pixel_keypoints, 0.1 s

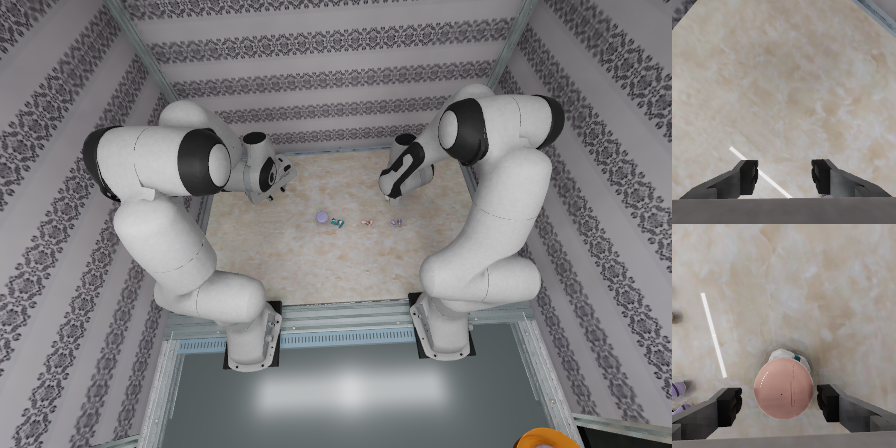R 237 -132 1134, 4 50 87, 18 -86 48, 62. L -228 -117 1065, 5 49 87, 73 -61 31, 47. Camera 981, -5 -49 -87

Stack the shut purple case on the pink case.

R560419476555463475557435481 L433424500449446502433463498
